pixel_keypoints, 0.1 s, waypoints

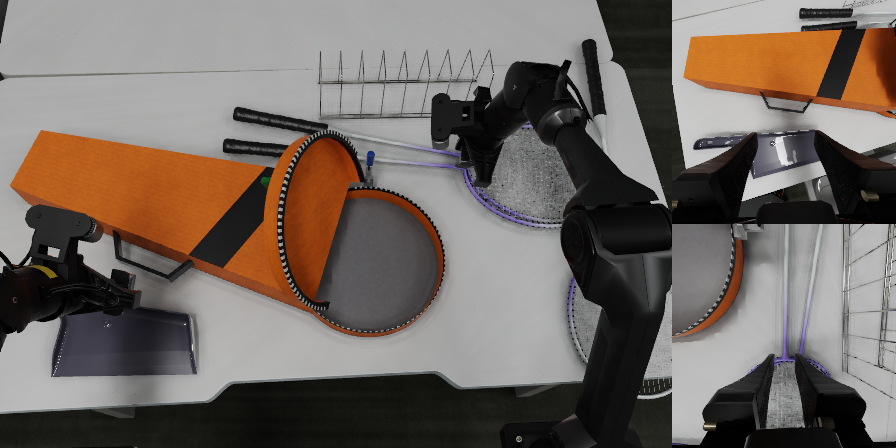R 210 -114 970, -19 30 93, 8 -94 32, 25. L -310 69 772, 7 -7 100, 98 20 -6, 72. Camera 908, 2 -40 -92

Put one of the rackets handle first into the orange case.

R649359515617421516618381515 L216602500299589500233568500
